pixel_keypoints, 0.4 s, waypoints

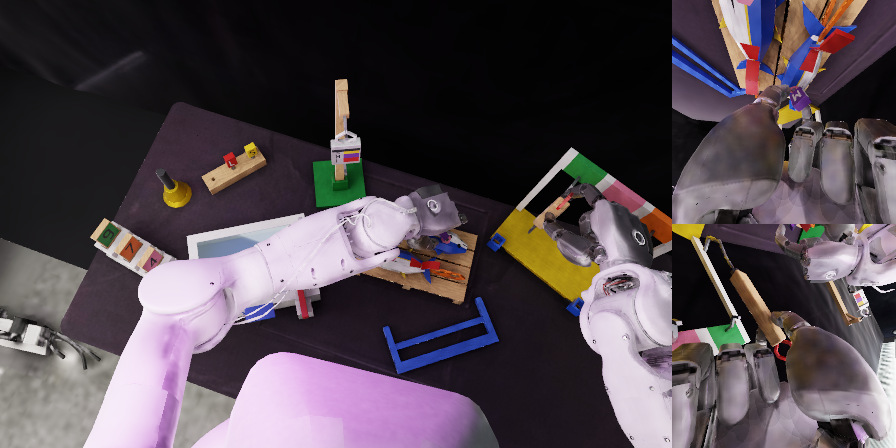R 351 -23 805, -36 -27 89, -71 70 -7, 17, tips -47 -81 193, -46 -107 194, -27 -77 97, -7 -80 91, 11 -88 81. L 208 17 985, 24 23 94, 70 -72 0, 32, tips -49 74 194, -48 114 194, -27 77 97, -6 80 92, 12 87 83. Camera 1032, 0 -34 -94

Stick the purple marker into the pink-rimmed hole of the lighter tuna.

R782511500721472499713486501t500501500i500500500 L601485482614491483594524484t500500500
